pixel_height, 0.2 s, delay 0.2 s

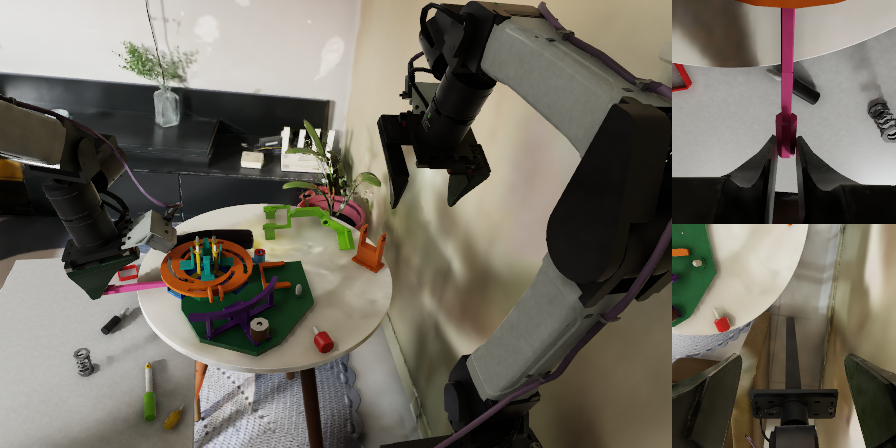R 159 322 584, -9 91 41, 98 0 21, 83. L -319 532 568, 23 97 8, 26 2 -97, 15. Camera 560, 6 55 83, 99 -11 0

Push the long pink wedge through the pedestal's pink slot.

R423196238500500500501 L094283037499500507485
